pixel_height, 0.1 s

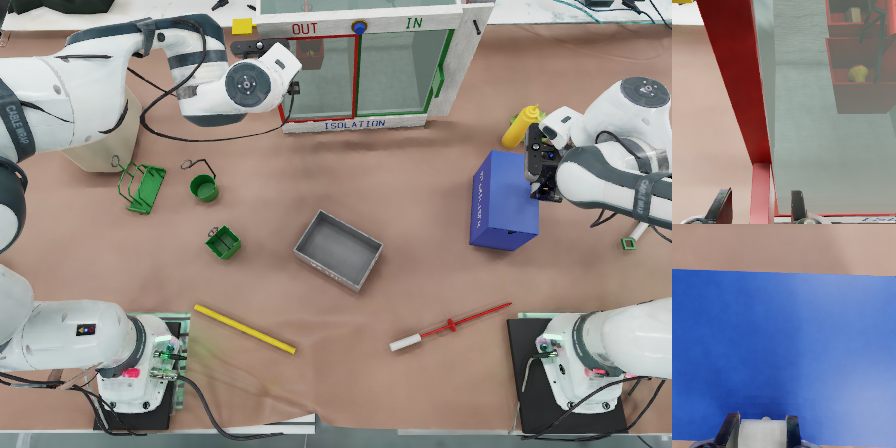R 459 861 389, 0 100 -1, 16 1 99, 28. L -161 804 626, -4 80 60, 100 0 7, 35. Camera 1037, -1 94 33, 100 1 0

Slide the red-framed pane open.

R537188176500500500472 L274090233500500500465
